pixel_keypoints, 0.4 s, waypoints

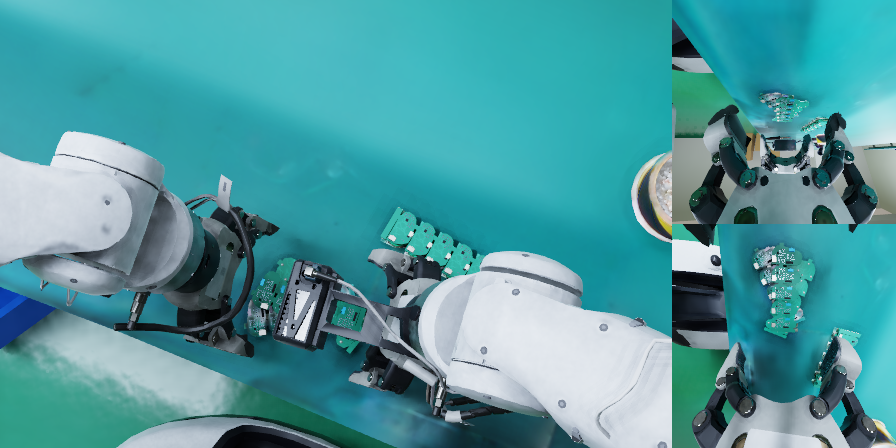R 34 90 877, -38 6 92, 27 -95 17, 108. L -80 60 882, 37 27 89, 27 -95 17, 106. Camera 921, 0 -18 -98

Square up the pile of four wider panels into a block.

R571647524496732522532548521 L380562522459511520419706519
